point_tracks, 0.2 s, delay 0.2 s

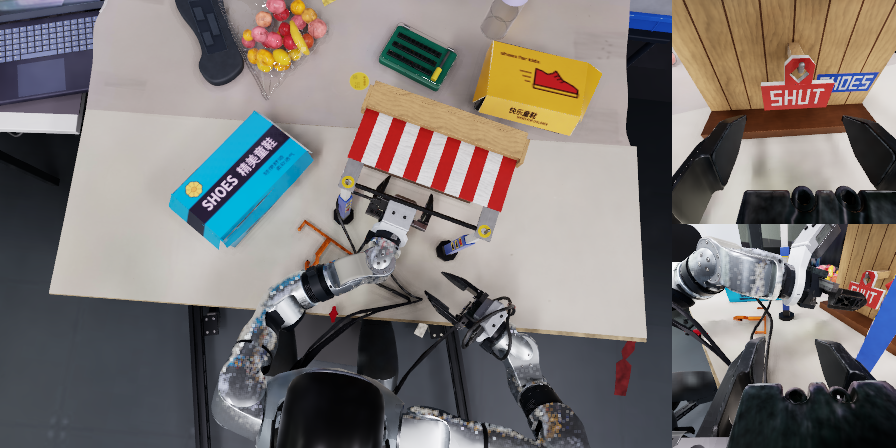R 189 111 815, -74 -63 22, 67 -73 16, 45. L 141 -67 865, 40 -80 44, 91 42 -7, 83. Camera 919, 1 -19 -98
0: (492.9, 329.7, 0.789)
1: (427.9, 298.3, 0.810)
2: (450.2, 271.7, 0.821)
10: (386.9, 240.2, 0.812)
11: (433.1, 200.7, 0.861)
12: (384.6, 178.8, 0.868)

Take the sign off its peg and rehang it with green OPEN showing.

0: (493.2, 329.6, 0.789)
1: (428.1, 298.2, 0.810)
2: (450.6, 271.4, 0.821)
10: (391.8, 233.2, 0.815)
11: (437.9, 194.6, 0.865)
12: (389.4, 172.6, 0.873)
